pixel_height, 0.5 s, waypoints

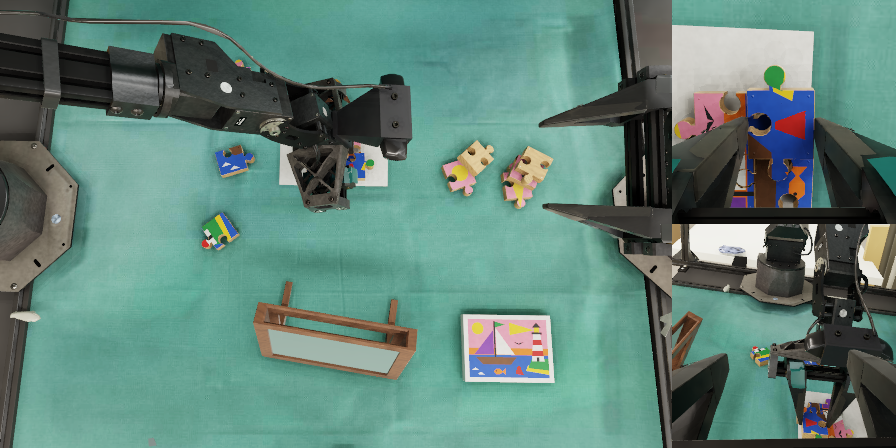R 186 395 128, -100 5 -1, -2 -16 99, 65. L 14 622 202, 39 92 1, 2 0 -100, 35. Camera 664, 0 98 19, 100 0 0

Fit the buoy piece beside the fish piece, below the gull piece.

R559164269 L346167037499501502489
